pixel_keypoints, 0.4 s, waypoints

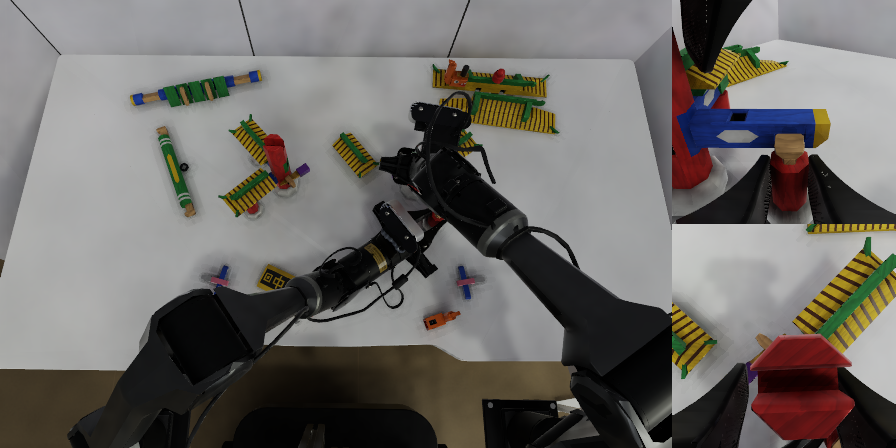R 142 -93 696, 9 -21 97, 98 18 -5, 47. L 168 -9 739, 79 -47 40, 58 77 -25, 22. Camera 750, 0 -29 -96

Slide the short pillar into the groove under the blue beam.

R597426507581413504596417508 L546544499601500501594486494
